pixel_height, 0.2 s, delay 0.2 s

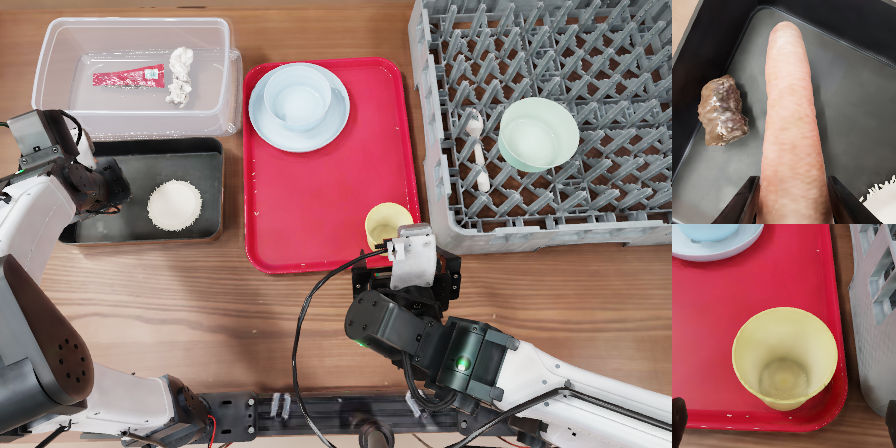R 90 654 160, -7 59 81, 99 -2 10, 96. L -381 724 284, -21 92 34, 88 3 47, 32. Camera 783, 0 95 30, 100 0 0

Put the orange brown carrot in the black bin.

R398254129500500500501 L117203023496498496468
